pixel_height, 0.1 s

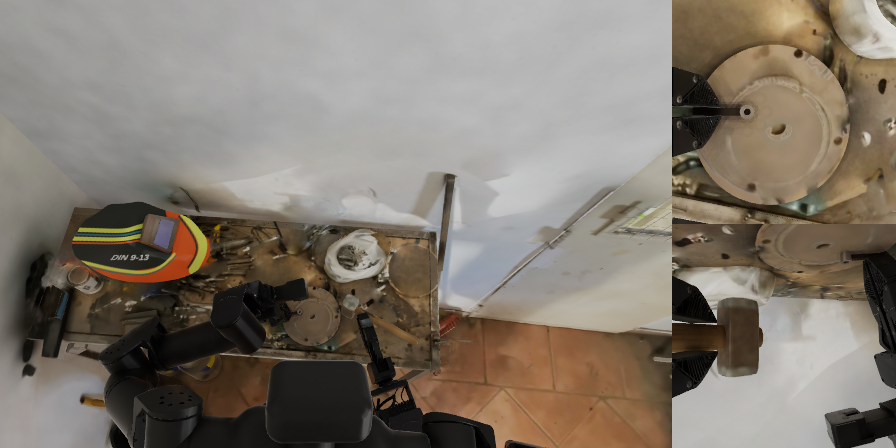R 89 1158 252, -29 5 95, 2 -100 6, 25. L -125 1249 287, 27 96 5, 19 0 -98, 7. Camera 1282, 1 91 41, 100 -2 0

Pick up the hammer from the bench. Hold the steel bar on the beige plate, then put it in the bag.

R367314136478490510475 L285314033500500500493
